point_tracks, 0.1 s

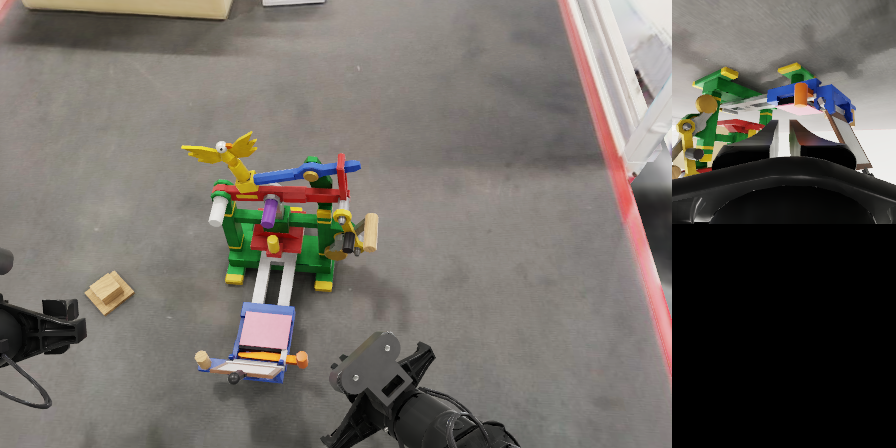R 12 181 687, -54 -14 83, -70 63 -35, 9. L -332 96 609, -2 -14 99, -100 2 -2, 70. Camera 795, 0 -56 -83
0: (407.7, 409.2, 0.588)
1: (353.3, 360.9, 0.692)
2: (337.4, 377.5, 0.682)
10: (-35.1, 351.1, 0.490)
11: (-6.2, 312.2, 0.608)
12: (76.3, 310.6, 0.609)

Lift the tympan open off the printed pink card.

0: (389.0, 440.3, 0.588)
1: (332.4, 384.6, 0.687)
2: (318.3, 402.6, 0.679)
